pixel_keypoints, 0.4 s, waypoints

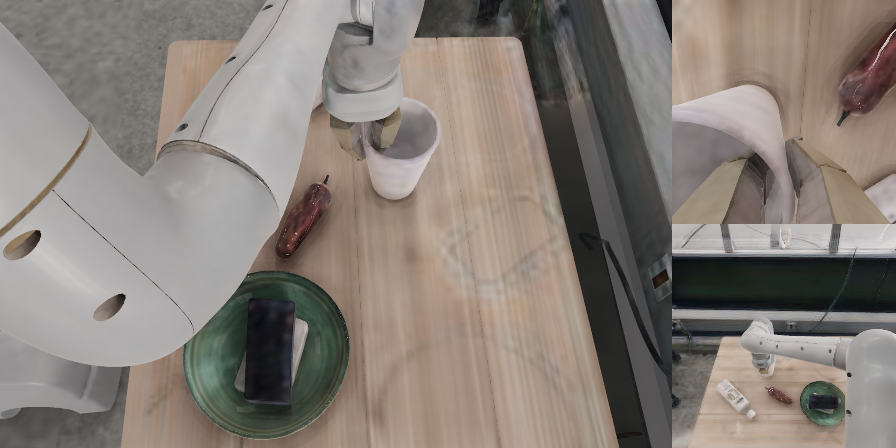R 40 -100 769, 8 45 89, -99 10 4, 23. Camera 731, 0 -45 -89

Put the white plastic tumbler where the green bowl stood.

R527303500537388500523391499
